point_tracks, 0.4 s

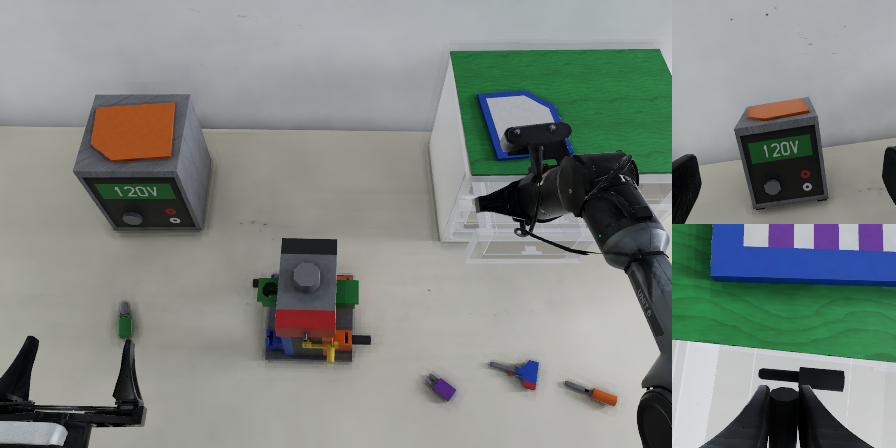R 265 -29 780, -2 8 100, 99 -10 3, 14. L -292 144 614, 0 -89 45, 99 6 11, 99. Camera 865, 0 -51 -86
0: (554.9, 192.7, 0.660)
1: (507.9, 204.9, 0.779)
2: (531.0, 202.6, 0.780)
10: (53.9, 466.0, 0.560)
11: (133.7, 352.5, 0.621)
12: (24.1, 348.7, 0.608)

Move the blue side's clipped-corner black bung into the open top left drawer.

0: (559.0, 198.8, 0.676)
1: (516.8, 210.3, 0.795)
2: (530.2, 209.7, 0.796)
10: (53.9, 466.0, 0.560)
11: (133.6, 352.5, 0.621)
12: (24.1, 348.7, 0.608)
